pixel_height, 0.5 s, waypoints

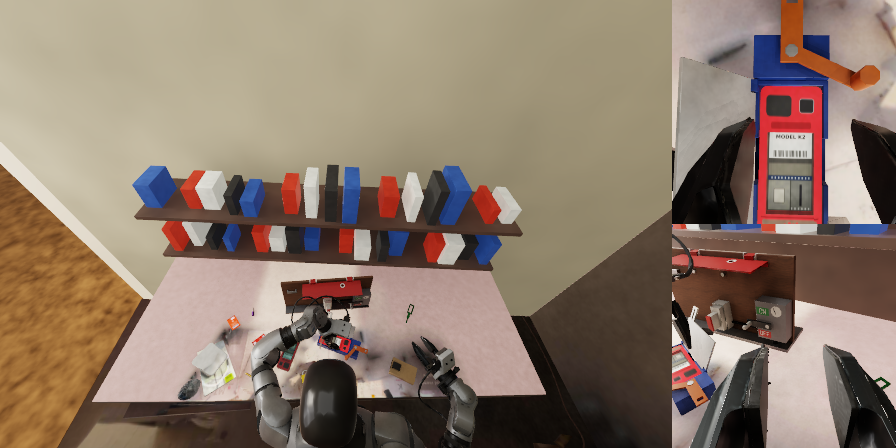R 290 838 293, -50 7 86, 87 1 50, 29. L 45 951 337, 54 83 -16, -30 1 -95, 53. Camera 1021, 2 72 70, 100 -3 0

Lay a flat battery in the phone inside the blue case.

R419342182500500500501 L295336070496436518499
